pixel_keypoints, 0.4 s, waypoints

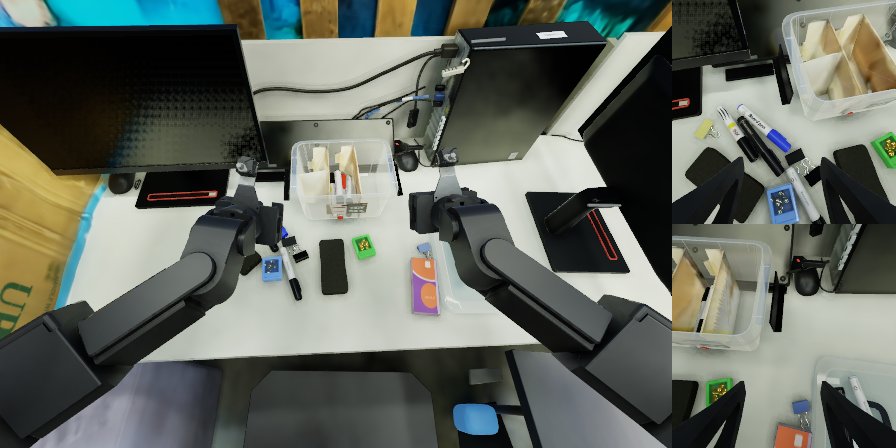R 177 -42 583, -9 -26 96, 99 -11 6, 59. L -138 -24 571, 10 -26 96, 99 14 -7, 59. Base. Camera 653, 0 -50 -86

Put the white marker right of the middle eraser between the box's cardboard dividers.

R621495497570475497613469498 L402507500450485500408477500
